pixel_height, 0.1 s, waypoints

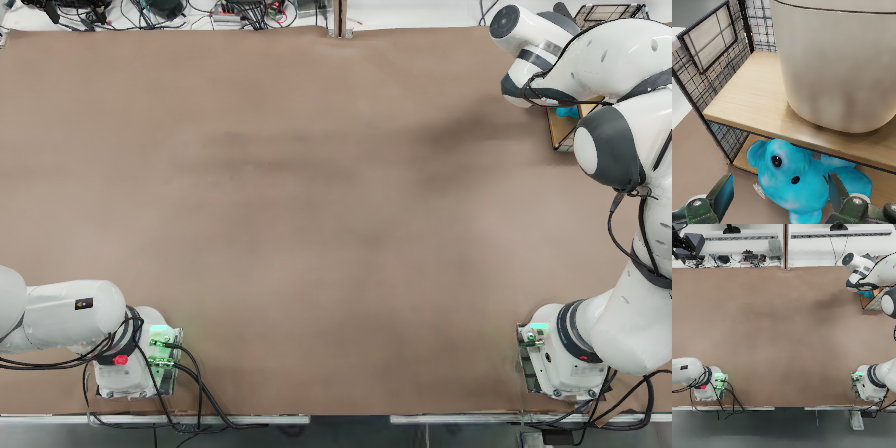R 592 873 784, 70 67 25, 31 4 -95, 78. Camera 1048, -1 94 35, 100 1 0

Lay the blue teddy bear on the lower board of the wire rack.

R557066181499501498499
